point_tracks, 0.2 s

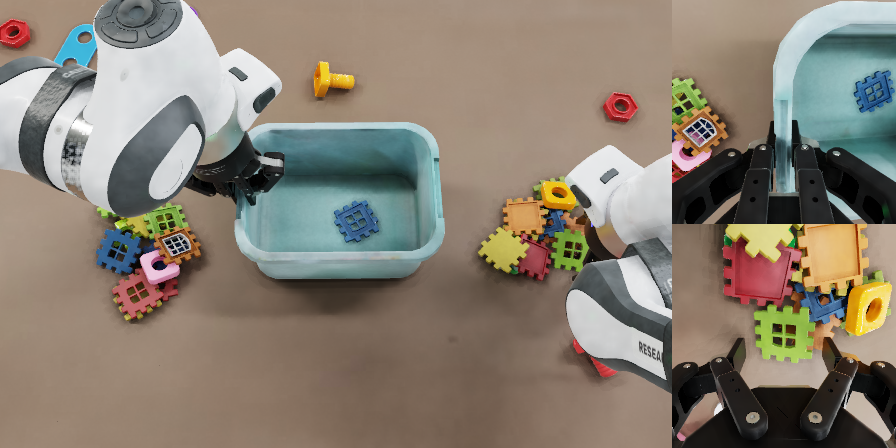R 335 37 894, 3 22 98, 15 -97 21, 77. L -115 -36 830, 11 37 92, 99 -5 -10, 14. Camera 856, 1 -38 -93
0: (616.7, 233.0, 0.777)
1: (579.8, 285.9, 0.884)
2: (584.6, 216.6, 0.905)
10: (218.2, 150.8, 0.719)
11: (258.1, 195.0, 0.828)
12: (231.4, 196.6, 0.831)

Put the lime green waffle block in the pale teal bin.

0: (611.4, 235.9, 0.792)
1: (575.0, 287.0, 0.899)
2: (580.5, 218.9, 0.919)
10: (218.1, 150.7, 0.719)
11: (252.5, 195.2, 0.829)
12: (236.9, 196.1, 0.831)
